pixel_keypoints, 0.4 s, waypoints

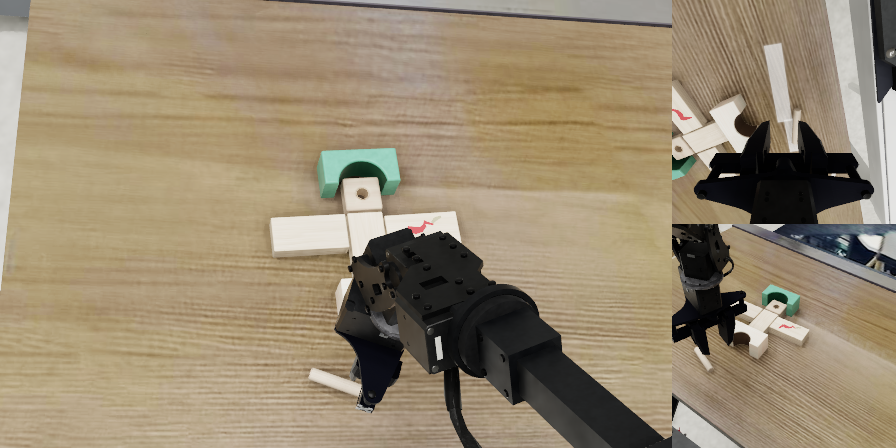R 28 89 724, -15 40 90, -28 86 -43, 27. Camera 738, 15 -40 -90

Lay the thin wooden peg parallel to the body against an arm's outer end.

R563658521538695516520778519
